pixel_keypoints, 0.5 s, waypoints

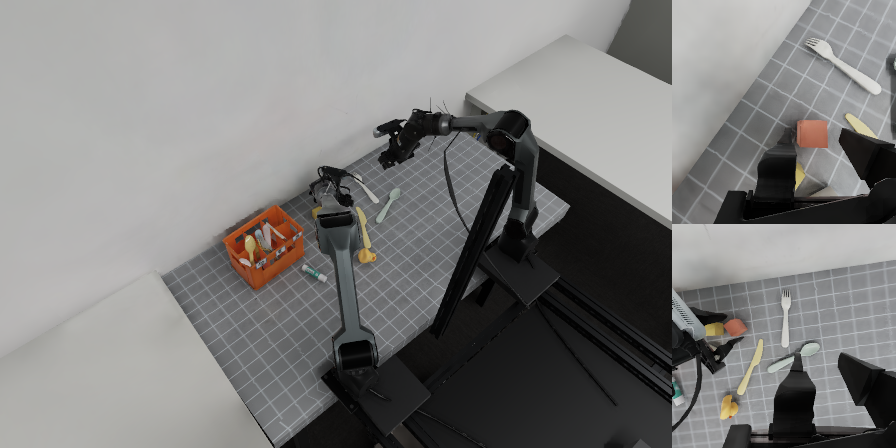R 175 -190 1458, -20 38 90, 85 -39 35, 48. L -2 -71 1515, 16 17 97, 93 29 -21, 61. Camera 1197, 0 -61 -79

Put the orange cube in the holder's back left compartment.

R568379500546416499565403501 L493457510510474510490464509
